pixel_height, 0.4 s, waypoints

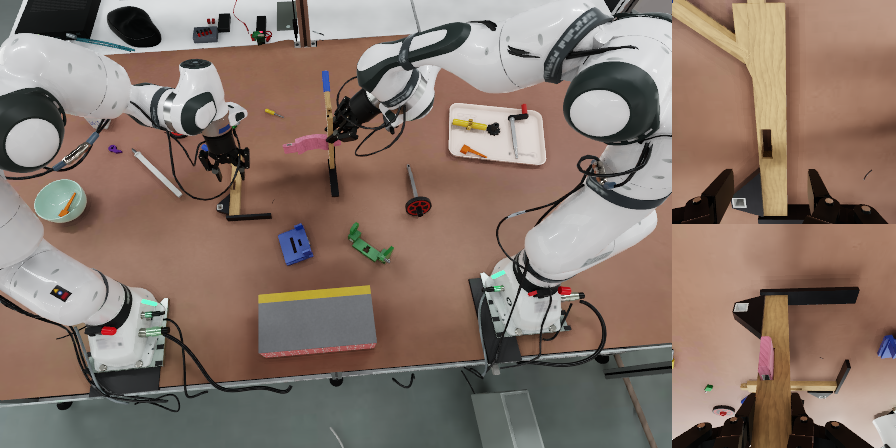R -25 867 675, -66 75 -7, 10 0 -100, 31. L -321 980 610, 2 97 -26, 100 -1 6, 63. Camera 1050, -1 91 42, 100 1 0

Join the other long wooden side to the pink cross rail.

R331134183500500500469 L231179067499500500500
